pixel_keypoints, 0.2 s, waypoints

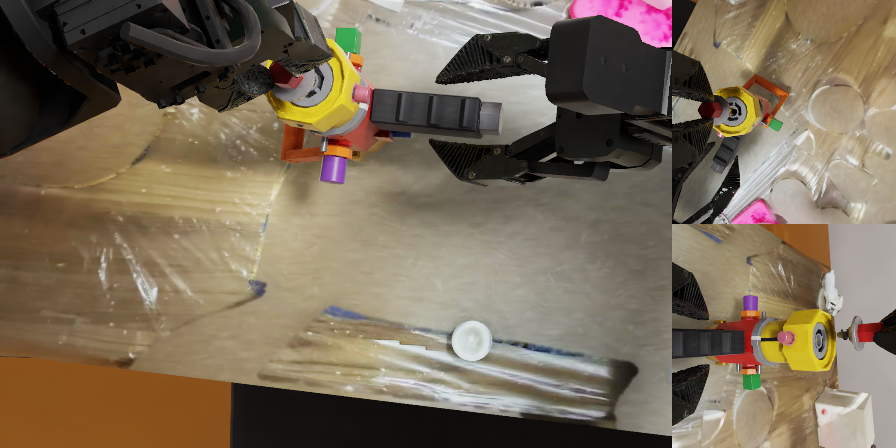R 79 -82 831, -71 -4 71, 12 -99 7, 43. L -34 -94 711, 26 6 96, 89 -41 -21, 16. Camera 901, -25 -8 -96

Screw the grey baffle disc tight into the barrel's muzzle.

R746322500601389500610273499 L383198511462258512434280507
